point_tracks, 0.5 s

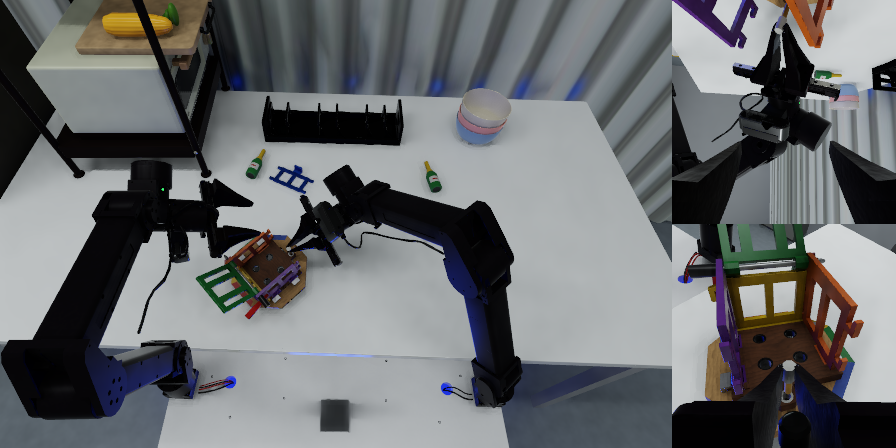R -96 52 867, -82 51 24, -46 -85 25, 9. L -163 -12 744, 85 3 52, -30 -79 54, 69. Camera 853, 1 -56 -83
0: (337.3, 219.5, 0.838)
1: (295.5, 253.1, 0.863)
2: (289.8, 241.7, 0.870)
10: (183.8, 215.2, 0.682)
11: (246.2, 200.1, 0.769)
12: (254.8, 236.6, 0.720)

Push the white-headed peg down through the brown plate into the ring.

0: (336.9, 220.5, 0.845)
1: (294.6, 252.2, 0.871)
2: (290.8, 244.5, 0.876)
10: (183.8, 215.2, 0.682)
11: (246.2, 200.1, 0.769)
12: (254.8, 236.7, 0.720)
